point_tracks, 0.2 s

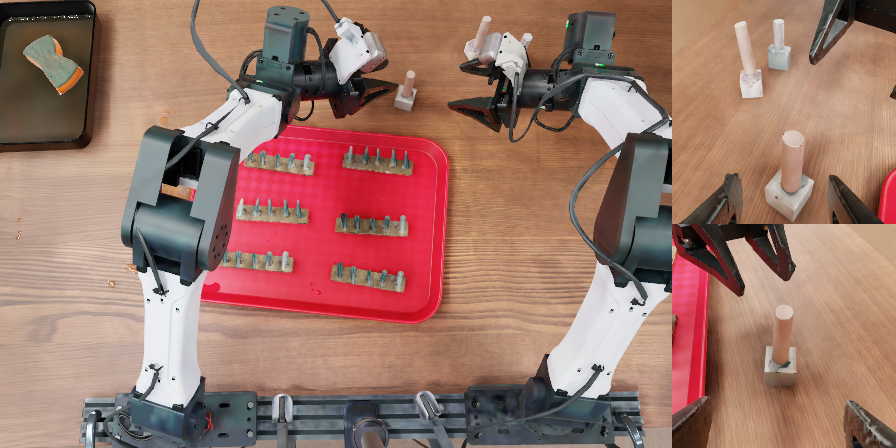R 195 -209 887, -83 -17 53, 33 -92 22, 64. L 73 -227 897, 89 -16 42, 31 90 -30, 42. Camera 891, 0 -29 -96
0: (545.1, 91.0, 0.824)
1: (456.6, 110.9, 0.878)
2: (472.2, 63.2, 0.897)
10: (312.9, 81.0, 0.846)
11: (390.6, 93.1, 0.888)
12: (377.2, 59.7, 0.906)

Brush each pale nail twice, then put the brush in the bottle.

0: (549.9, 84.5, 0.815)
1: (460.0, 104.9, 0.868)
2: (475.8, 55.6, 0.886)
10: (293.0, 67.2, 0.801)
11: (376.4, 78.9, 0.841)
12: (362.8, 41.9, 0.856)
